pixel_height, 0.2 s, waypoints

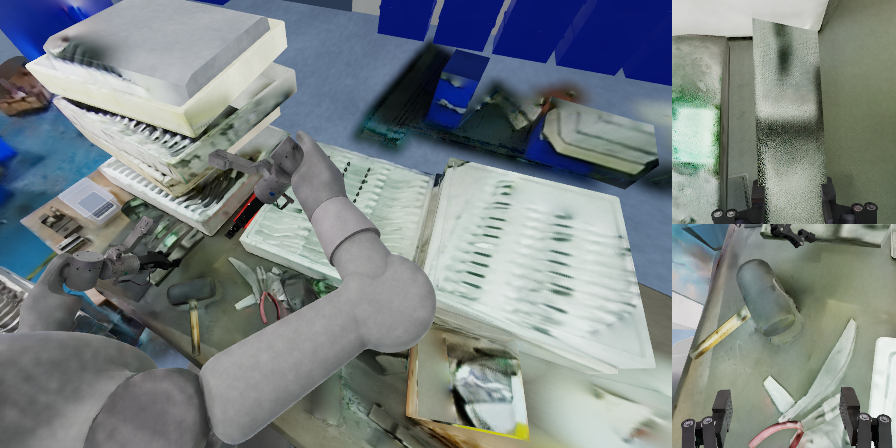R -248 602 375, -66 74 -15, 19 36 91, 69. L -542 847 396, 28 80 52, 88 0 -47, 35. Camera 888, 1 85 53, 100 -1 0

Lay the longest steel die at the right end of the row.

R238225287500500500501 L175258029500500500465
